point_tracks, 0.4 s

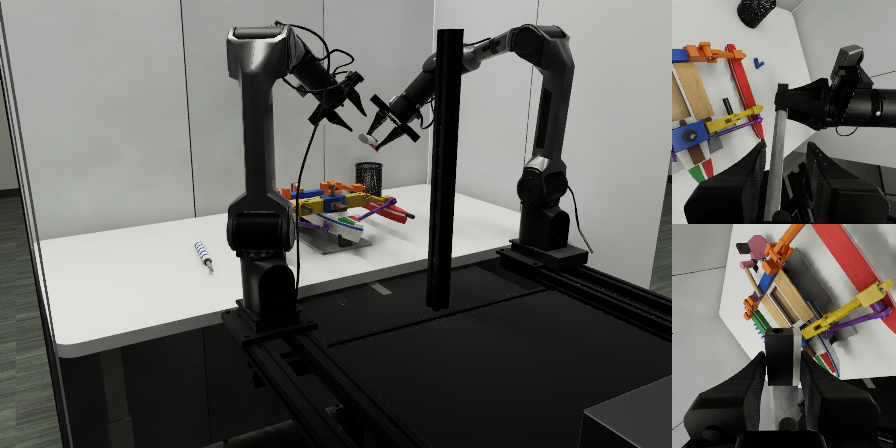R 90 -195 1382, -68 71 19, 72 70 -6, 28. L 40 -232 1301, 58 47 67, 71 -69 -14, 35. Camera 453, -1 -96 -29
0: (410.2, 102.4, 1.359)
1: (367.0, 133.8, 1.383)
2: (381.8, 147.9, 1.380)
10: (321.8, 84.6, 1.220)
11: (363.1, 109.8, 1.297)
12: (345.3, 127.4, 1.304)

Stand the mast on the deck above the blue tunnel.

0: (408.0, 95.5, 1.344)
1: (366.9, 129.5, 1.363)
2: (372.8, 135.7, 1.362)
10: (322.4, 86.5, 1.221)
11: (364.2, 111.5, 1.296)
12: (346.1, 129.4, 1.304)
